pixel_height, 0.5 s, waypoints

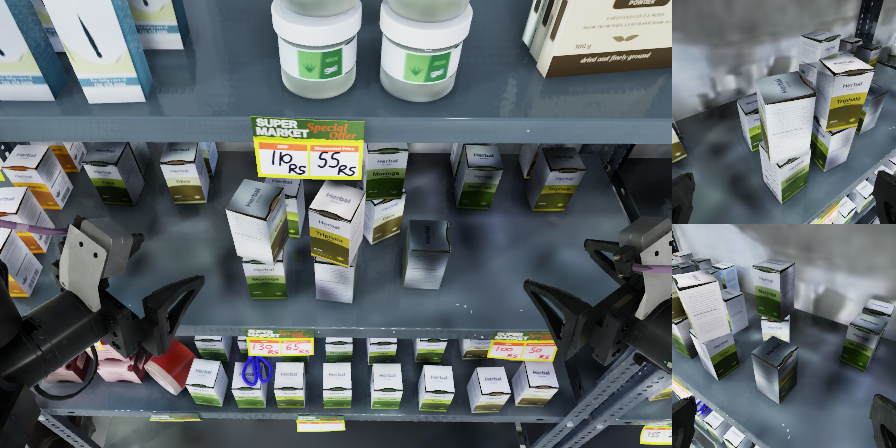R 246 451 307, -54 22 81, 83 0 56, 90. L -187 449 313, 58 22 79, 81 0 -59, 90. Camera 672, 0 77 63, 100 0 0

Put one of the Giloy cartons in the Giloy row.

R566270221500499501500 L193244213490481507500
